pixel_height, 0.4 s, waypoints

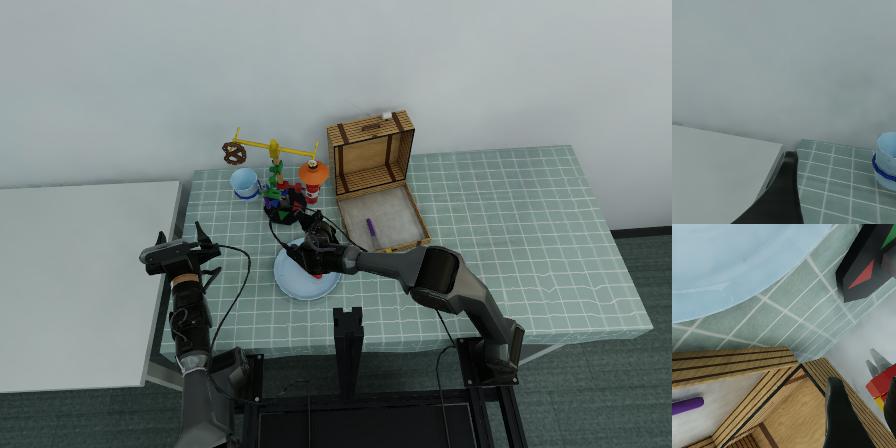R -68 874 503, -9 66 74, -70 -57 42, 24. L -350 720 393, -33 14 93, 94 4 33, 69. Camera 981, -2 87 50, 100 2 0

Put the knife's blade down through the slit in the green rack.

R337225100481544535501 L181233261500500500501
